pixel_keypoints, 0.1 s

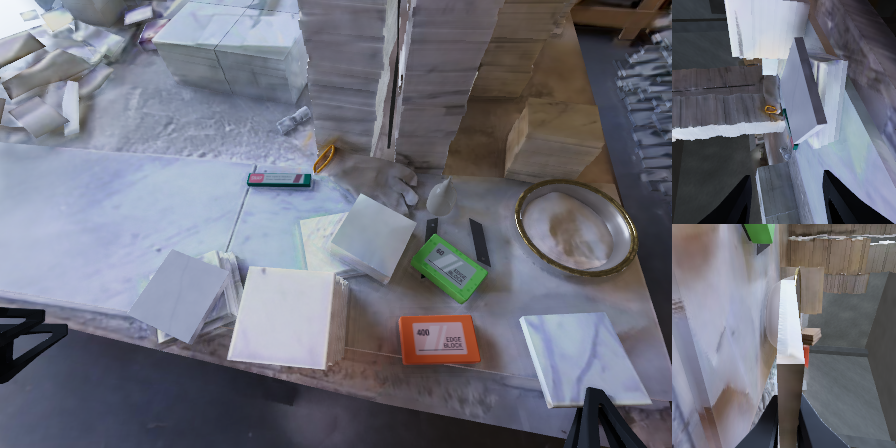R 267 183 321, 21 -78 58, -4 -60 -80, 11. L -338 119 362, 90 -25 35, -17 55 82, 44. Camera 448, -7 -48 -88

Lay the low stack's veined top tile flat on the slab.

R789917570753773538765770567 L105716500227664505192639495
